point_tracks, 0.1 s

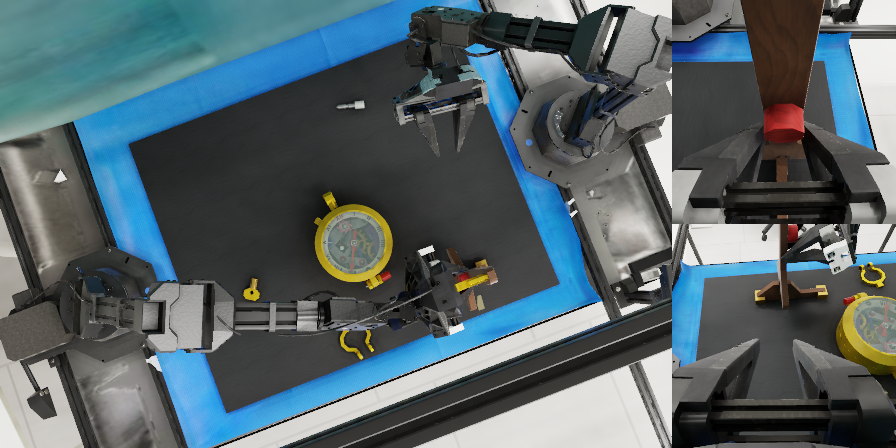R 186 -132 1167, 21 89 39, -97 24 -2, 24. L 230 97 1227, 82 -25 52, 35 93 -10, 26. Camera 1361, 0 -8 -100
0: (435.5, 75.9, 1.120)
1: (459.5, 142.5, 1.168)
2: (434.0, 148.8, 1.167)
10: (414.2, 299.8, 1.165)
11: (470.6, 291.3, 1.225)
12: (461.2, 266.9, 1.230)

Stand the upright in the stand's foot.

0: (435.6, 76.0, 1.120)
1: (459.9, 142.5, 1.168)
2: (433.9, 149.0, 1.167)
10: (412.9, 299.1, 1.176)
11: (465.5, 283.8, 1.239)
12: (461.5, 273.3, 1.241)
